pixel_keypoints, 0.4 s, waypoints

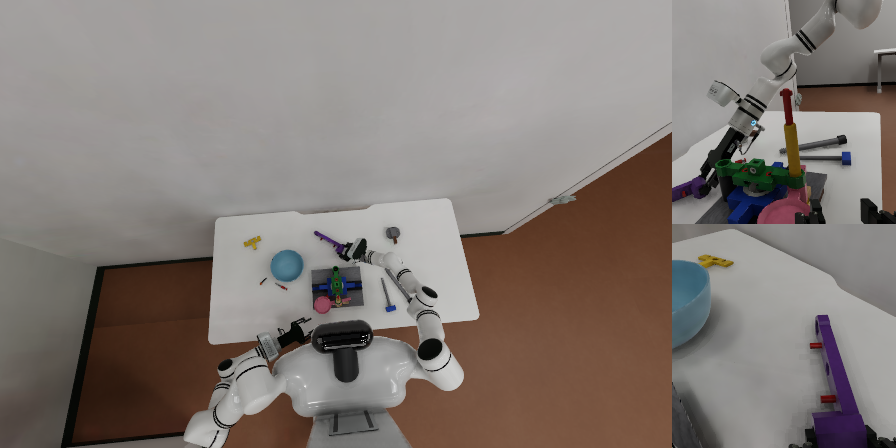R 32 125 1422, -61 -8 79, 50 -81 30, 40. L -101 398 1174, 82 -34 45, 47 85 -22, 37. Camera 1396, -1 -36 -93

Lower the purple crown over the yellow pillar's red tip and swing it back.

R519537445502534454503528443 L429608502459618500456594521
